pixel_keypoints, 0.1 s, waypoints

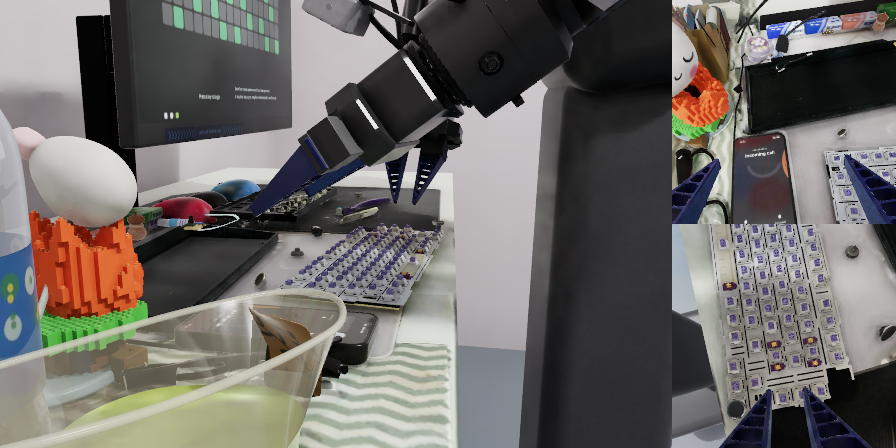R 97 -39 812, -23 93 -28, -91 -10 40, 26. L -38 -25 471, -78 50 37, 33 -18 93, 103. Camera 184, 0 -98 -20

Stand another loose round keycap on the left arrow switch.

R528341502530458511502454500
